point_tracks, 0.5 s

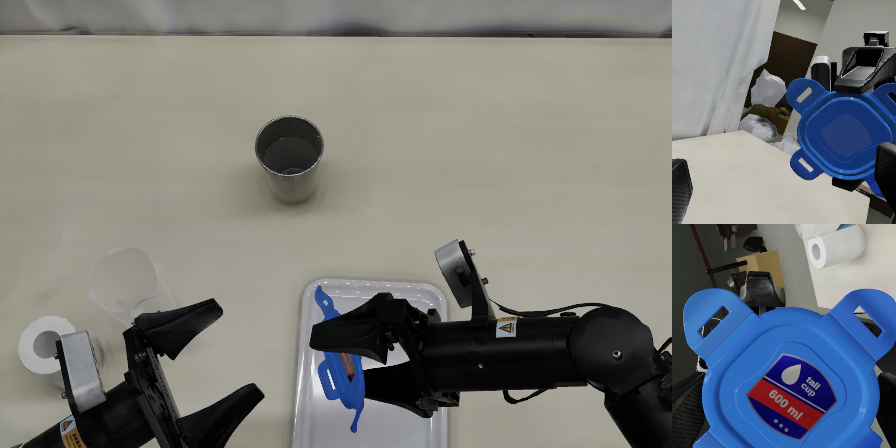R 11 118 665, -92 10 38, 37 58 73, 88. L -100 116 682, 84 -54 6, 43 60 -68, 99. Camera 994, 0 -37 -93
0: (485.1, 354.4, 0.619)
1: (325.3, 330.0, 0.626)
2: (369.1, 385.8, 0.704)
10: (109.2, 427.6, 0.674)
11: (248.1, 403.5, 0.642)
12: (203.6, 308.7, 0.722)

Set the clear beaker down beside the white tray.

0: (513.5, 342.0, 0.609)
1: (365.6, 337.1, 0.658)
2: (418.3, 352.5, 0.714)
10: (90.4, 409.1, 0.682)
11: (231.5, 355.4, 0.690)
12: (155.5, 283.3, 0.751)
